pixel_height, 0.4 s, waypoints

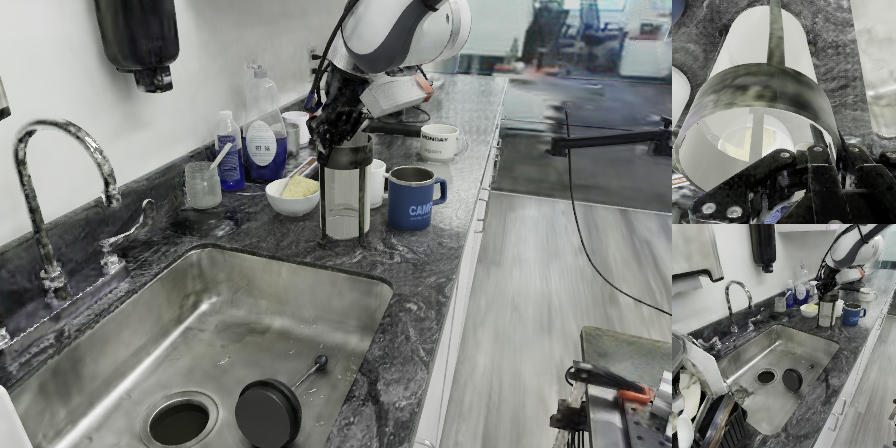R -16 271 793, -27 93 24, -66 0 -75, 8. Camera 601, 0 45 89, 100 0 0

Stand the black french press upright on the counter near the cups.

R328157329499497500534
